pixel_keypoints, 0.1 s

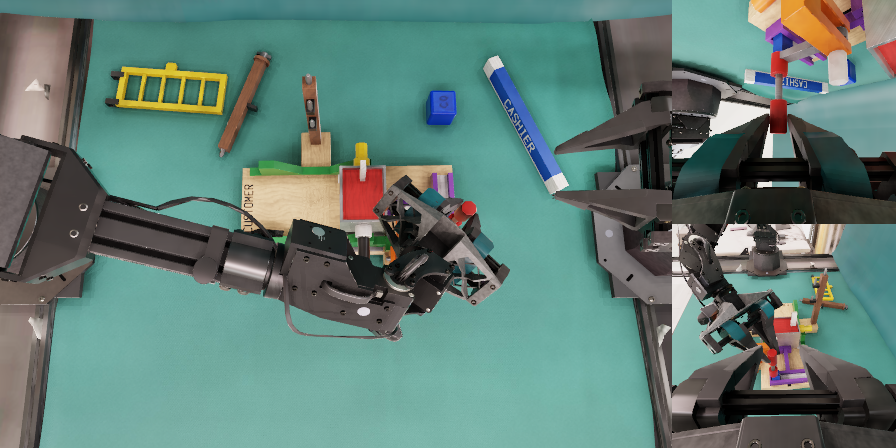R 228 -51 446, -93 0 38, 8 -98 21, 36. L 153 -12 550, 52 -36 77, -71 -69 15, 18. Camera 673, 0 -22 -98

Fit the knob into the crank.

R871413501731466499729380502 L591539504619471503631487508
